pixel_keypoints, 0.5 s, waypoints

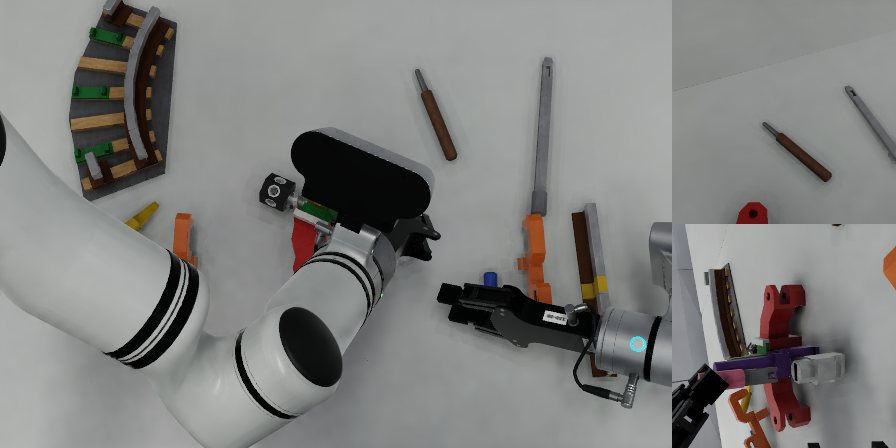R 121 80 755, -85 -15 51, 37 52 77, 35. L 63 -15 718, 31 -30 90, 90 41 -18, 14. Camera 790, 0 -35 -93

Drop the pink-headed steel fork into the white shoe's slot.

R747665506616611504633644509 L537559514578491512560479508
